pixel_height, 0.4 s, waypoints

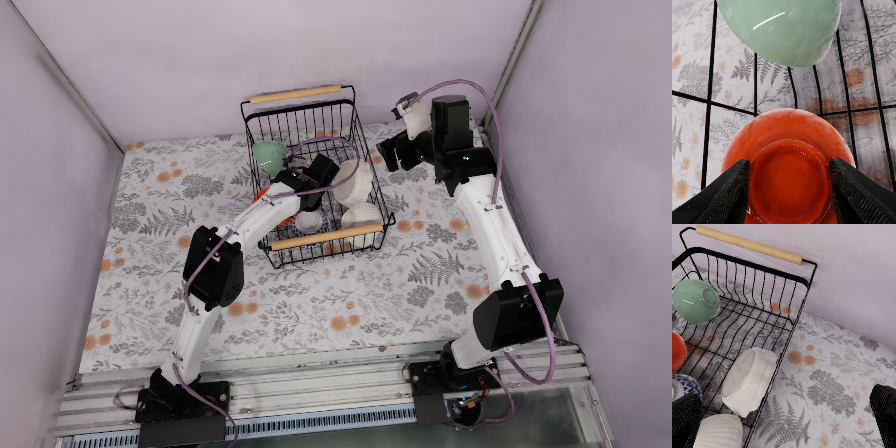R 125 676 586, -40 56 73, 85 -8 52, 94. L -156 891 590, -46 69 56, 88 45 16, 47. Camera 1000, -1 87 49, 100 2 0

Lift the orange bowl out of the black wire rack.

R397139327501501508460 L286182143501499477454
